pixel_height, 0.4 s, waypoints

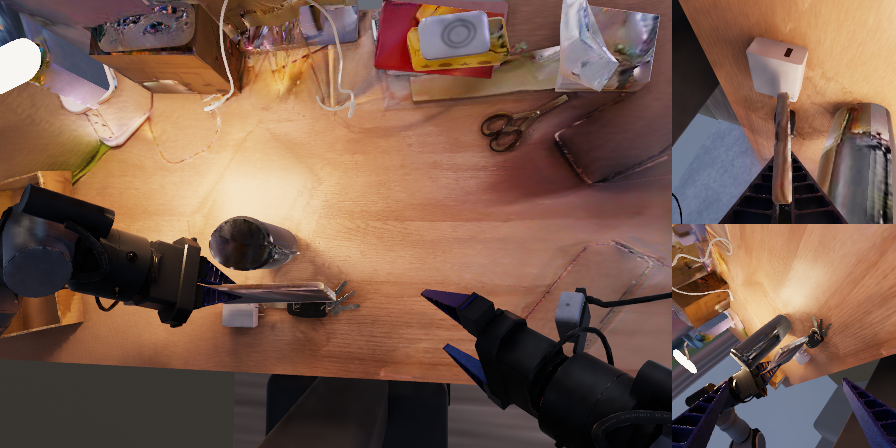R 18 648 -78, -66 65 38, 25 67 -70, 103. L -284 757 -52, 54 80 -25, -4 32 95, 10. Camera 849, -17 98 7, 99 17 0

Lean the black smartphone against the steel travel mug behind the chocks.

R441323201500500500501 L232286087501503501490
